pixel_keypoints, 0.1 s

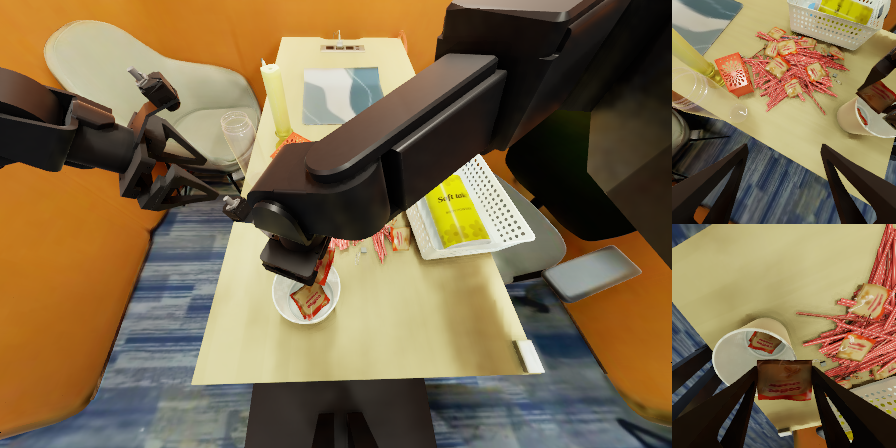R -45 53 343, -3 50 87, 34 -81 48, 59. L -211 -76 340, 53 15 84, 49 75 -44, 82. Base. Camera 443, 1 -51 -86

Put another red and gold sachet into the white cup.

R459504473460593483477530480 L257376500376460503362401497 B500500500
